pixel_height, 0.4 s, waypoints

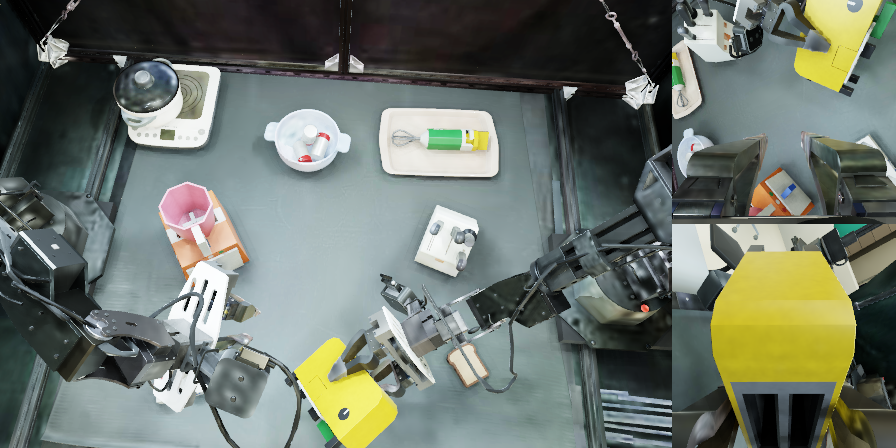R 25 767 106, -85 37 -37, -50 -80 34, 48. L -93 632 156, 50 82 27, -34 47 -81, 27. Camera 877, 2 91 41, 100 -2 0

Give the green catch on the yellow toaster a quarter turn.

R347380130464509518456 L269350262494487474499
